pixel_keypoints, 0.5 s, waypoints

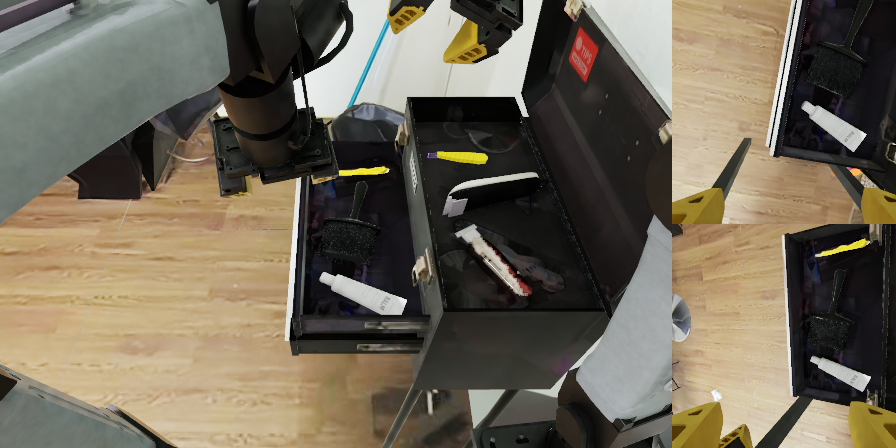R 99 -205 485, -43 30 85, 89 32 33, 60. L -61 -50 491, 0 33 94, 98 -19 7, 64. Camera 563, 0 -62 -78

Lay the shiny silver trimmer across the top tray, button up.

R658107536543169511594230517 L496369574527437559462463552
